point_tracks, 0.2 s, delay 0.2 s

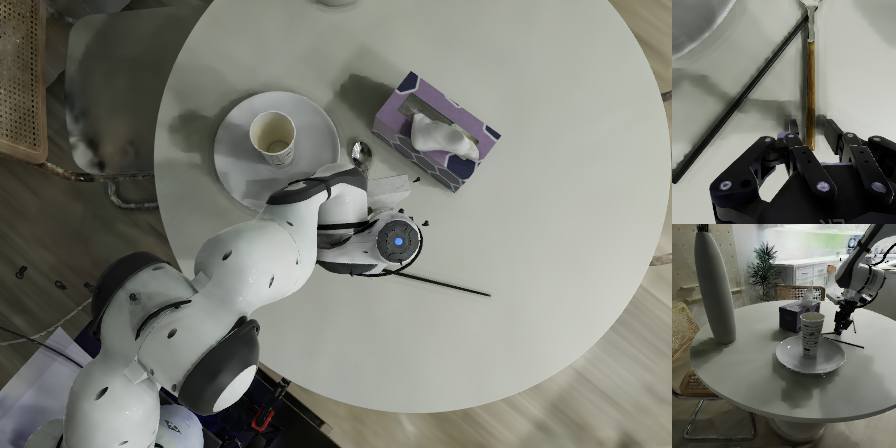R 86 3 1324, -4 -8 100, 99 -16 3, 36. Camera 1321, 0 -16 -99
0: (382.6, 230.1, 1.204)
1: (363.2, 227.3, 1.323)
2: (388.9, 223.2, 1.325)

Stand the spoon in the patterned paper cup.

0: (382.3, 231.2, 1.217)
1: (362.8, 227.4, 1.336)
2: (388.5, 223.1, 1.337)
